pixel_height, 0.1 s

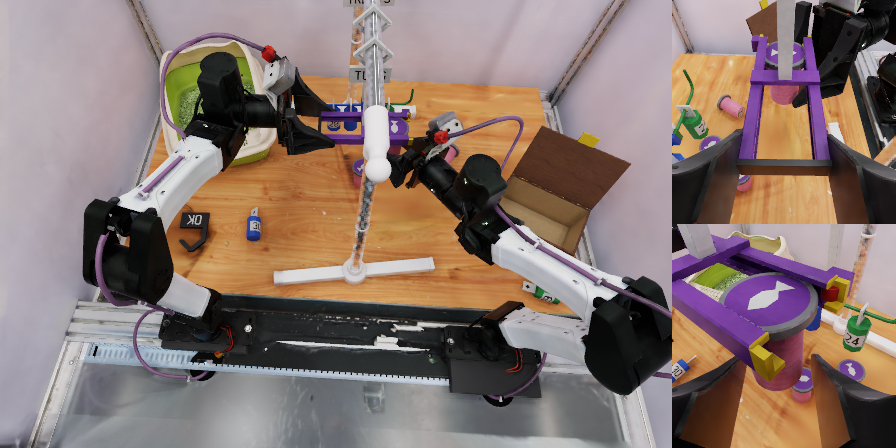R 120 644 498, -63 -5 78, 78 2 63, 50. L -6 588 503, 100 0 -2, -2 -1 -100, 64. Camera 921, 1 89 46, 100 -1 0

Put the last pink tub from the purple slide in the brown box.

R393146283493497492499 L329126332500500500484
